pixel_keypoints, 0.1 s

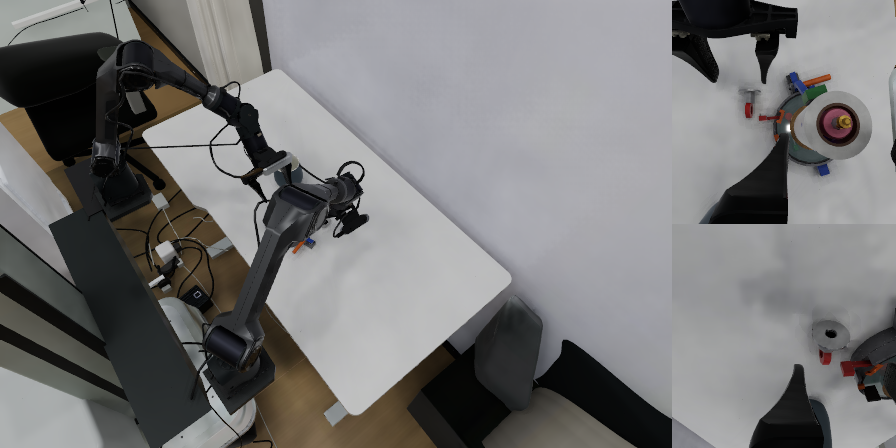R -22 -30 1233, -23 25 94, -79 51 -33, 62. L -162 -90 1157, 32 81 49, -78 52 -36, 76. Camera 1095, 0 -55 -84

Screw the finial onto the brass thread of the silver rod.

R501476521504481520479505518 L423392500425465499456437501
